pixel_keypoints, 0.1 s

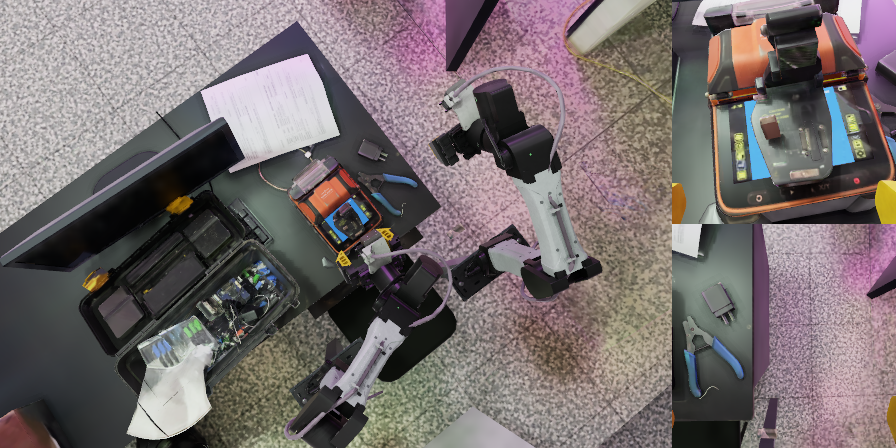R 240 -189 1149, -28 -28 92, 80 -60 6, 94. L 56 46 1286, -48 -64 59, 85 -52 13, 85. Camera 1429, 0 -11 -99

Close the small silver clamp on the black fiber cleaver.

R654369500 L558583509544505503504550503
